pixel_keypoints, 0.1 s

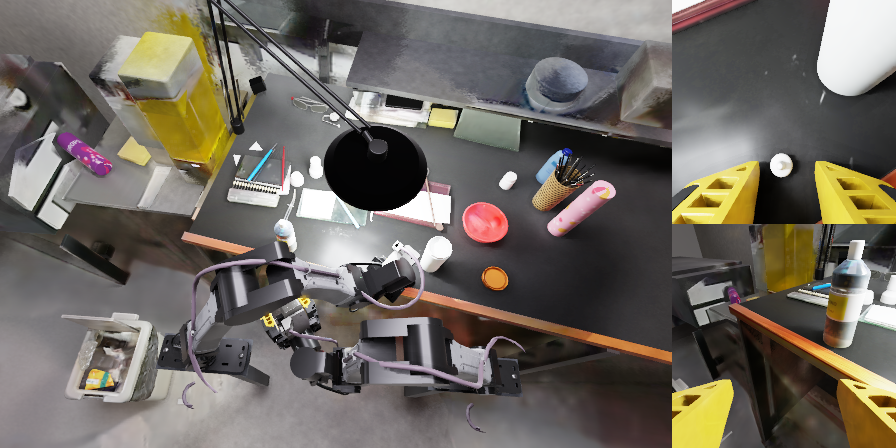R -123 187 847, -51 -70 50, 86 -45 24, 66. L 156 123 945, 48 -12 87, 72 62 -31, 35. Camera 908, 0 -46 -89

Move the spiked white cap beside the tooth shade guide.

R472686500430634499465604501 L543585501570580500551556502
